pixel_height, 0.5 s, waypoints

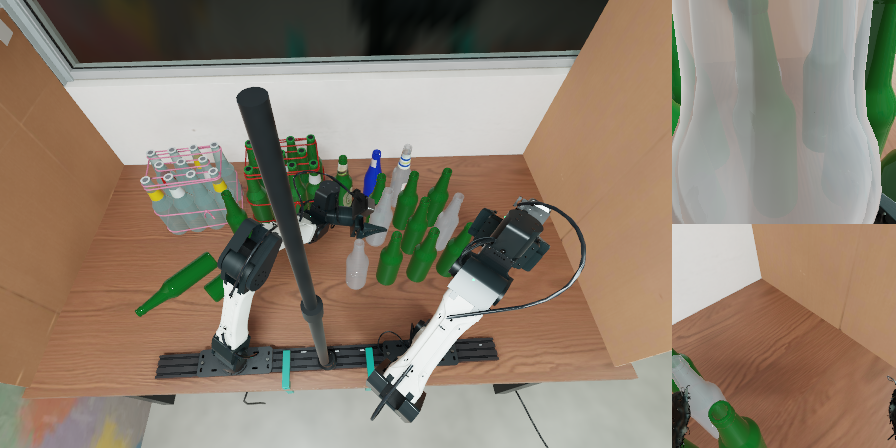R 371 603 384, 61 38 70, 75 0 -66, 91. L 124 817 549, 98 18 -1, -2 7 -100, 63. Camera 1008, -1 84 55, 100 1 0

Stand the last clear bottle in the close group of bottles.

R513227405500499500499 L387232135492502499459
